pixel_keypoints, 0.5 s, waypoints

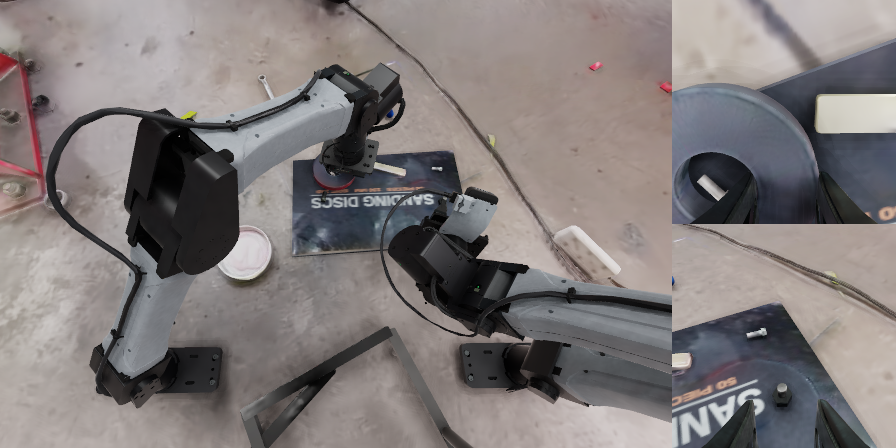R 211 -28 528, 31 -68 66, 94 32 -12, 30. L 28 -117 621, 4 19 98, 97 24 -8, 31. Camera 567, 1 -35 -94

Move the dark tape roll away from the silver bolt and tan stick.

R616543483599468502630477496 L513372470523417476502410475
